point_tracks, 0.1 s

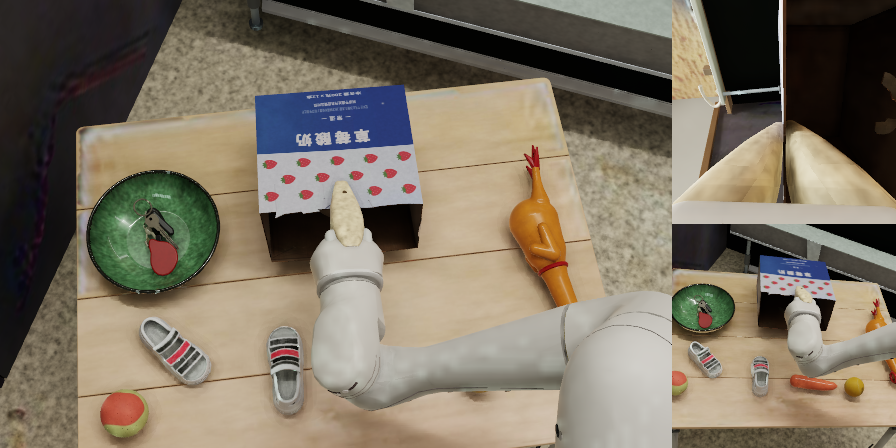R 3 -51 1198, -8 -83 55, -2 55 84, 2. Camera 1253, 0 -39 -92
0: (346.2, 261.1, 1.133)
1: (338.5, 183.2, 1.189)
2: (338.2, 192.3, 1.208)

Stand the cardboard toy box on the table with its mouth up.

0: (346.6, 252.1, 1.109)
1: (338.1, 175.9, 1.172)
2: (338.1, 185.1, 1.188)
